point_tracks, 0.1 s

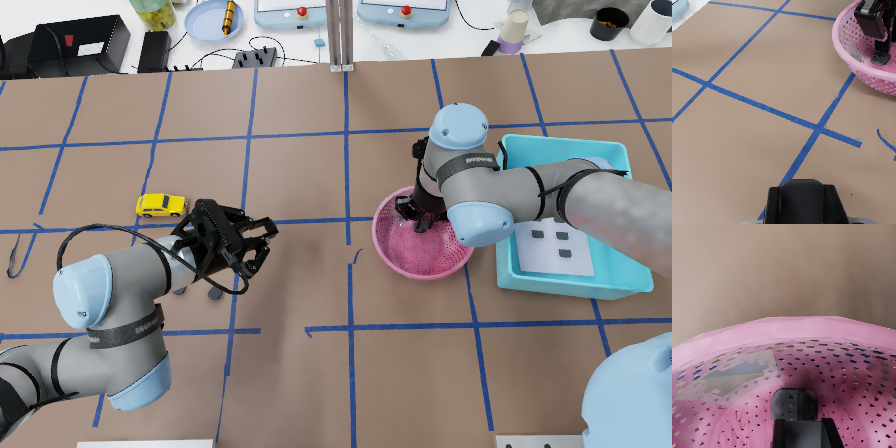R 185 -4 835, 5 42 91, 99 6 -8, 23. L -122 8 702, 58 -24 78, 57 81 -17, 25. Camera 806, -5 -42 -91
0: (434.0, 194.4, 0.726)
1: (413.9, 221.6, 0.836)
2: (434.5, 222.9, 0.833)
10: (210.7, 248.7, 0.609)
11: (273.6, 239.1, 0.699)
12: (259.8, 218.4, 0.706)

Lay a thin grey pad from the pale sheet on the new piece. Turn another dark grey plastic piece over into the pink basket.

0: (431.6, 196.6, 0.732)
1: (413.2, 223.6, 0.842)
2: (431.0, 224.7, 0.839)
10: (210.7, 248.6, 0.609)
11: (269.7, 233.3, 0.701)
12: (263.6, 224.1, 0.704)
